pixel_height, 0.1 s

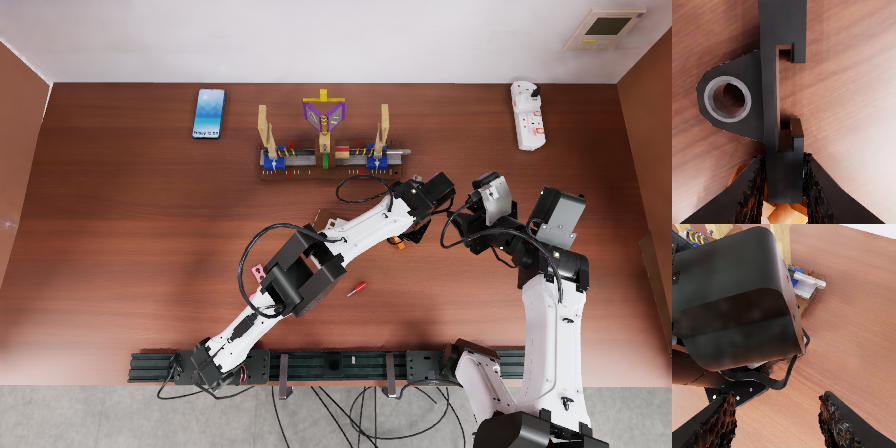R 246 692 257, -44 64 63, 85 8 52, 40. L 161 877 285, 10 98 17, 86 0 -51, 18. Camera 903, 0 95 31, 100 0 0

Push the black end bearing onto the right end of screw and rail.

R461211211500500500499 L406219075503500498482
